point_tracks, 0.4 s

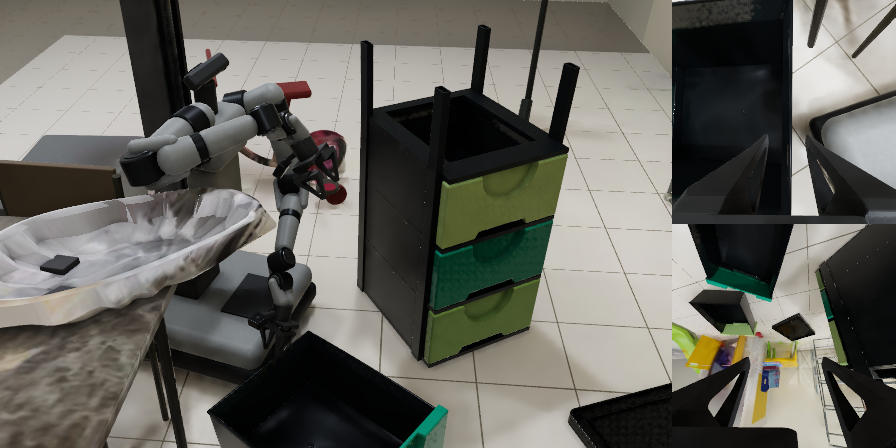R -18 -93 1625, 51 80 30, 33 -51 79, 89. L -179 351 1876, -24 96 14, -76 -28 59, 45. Camera 1589, 0 -83 -56
0: (302.6, 144.8, 1.588)
1: (320.8, 196.8, 1.581)
2: (336.0, 175.9, 1.668)
10: (282.3, 308.4, 1.859)
11: (264.4, 344.2, 1.895)
12: (280.6, 353.0, 1.857)

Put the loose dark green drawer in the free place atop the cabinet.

10: (279.7, 314.9, 1.856)
11: (261.6, 351.0, 1.888)
12: (277.7, 359.8, 1.851)
